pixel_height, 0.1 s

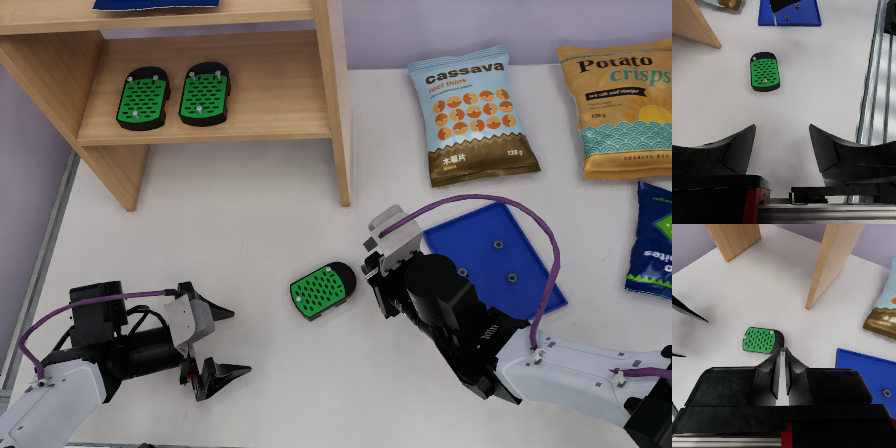R -12 745 317, -58 35 74, 80 5 60, 7. L -210 794 227, 86 38 33, 36 -2 -93, 83. Camera 852, -7 88 46, 100 8 0

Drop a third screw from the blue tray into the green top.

R344268128521481518493 L236341059500500500500
